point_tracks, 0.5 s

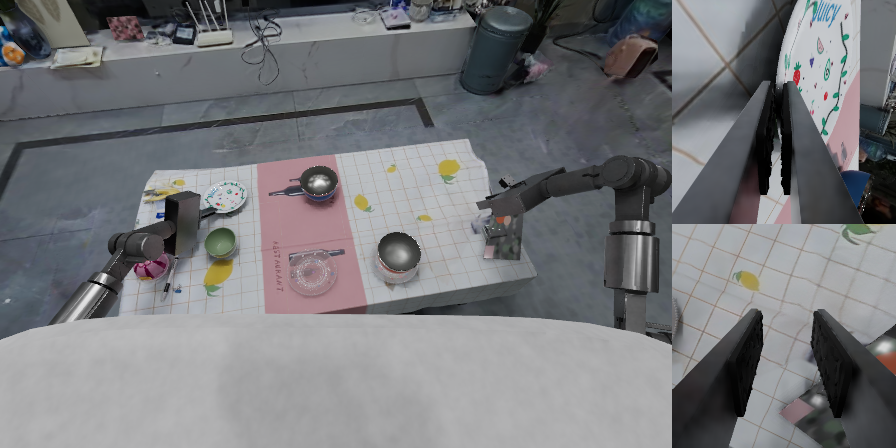R 408 -58 869, -31 11 94, 85 -42 33, 27. L -393 -40 1016, 30 -28 91, 25 -90 -36, 3. Base. Camera 883, 0 -51 -86
0: (524.8, 193.7, 0.756)
1: (480.2, 206.0, 0.861)
2: (492.3, 199.1, 0.877)
10: (184.7, 221.7, 0.907)
11: (212.7, 208.0, 1.012)
12: (211.9, 214.6, 1.021)
base: (0.000, 0.000, 0.000)

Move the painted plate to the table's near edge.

0: (524.8, 193.6, 0.756)
1: (480.2, 205.9, 0.861)
2: (492.3, 199.0, 0.877)
10: (181.4, 217.1, 0.885)
11: (210.3, 204.0, 0.991)
12: (209.7, 209.9, 0.998)
